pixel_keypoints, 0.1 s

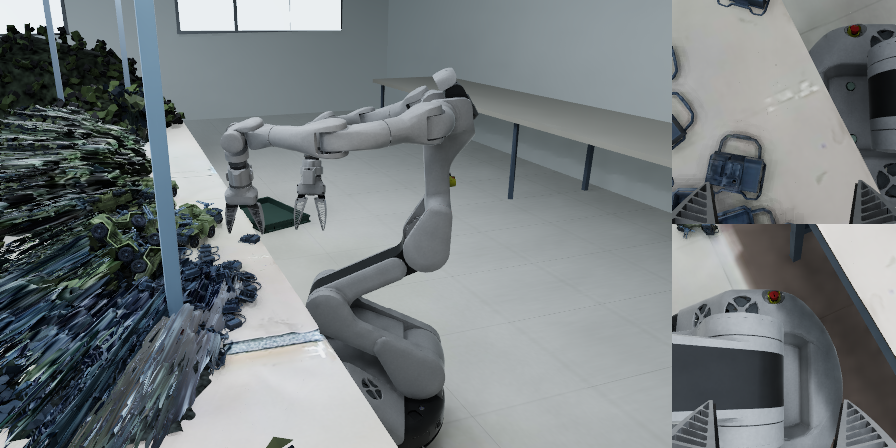R -94 9 2140, -3 100 2, -100 -3 9, 86. L -298 20 1978, 2 84 54, 100 3 -7, 98. Base. Camera 839, 0 -94 -34

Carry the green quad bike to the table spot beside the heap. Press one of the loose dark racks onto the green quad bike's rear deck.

R475454500 L407462500427510500394508500 B510499494
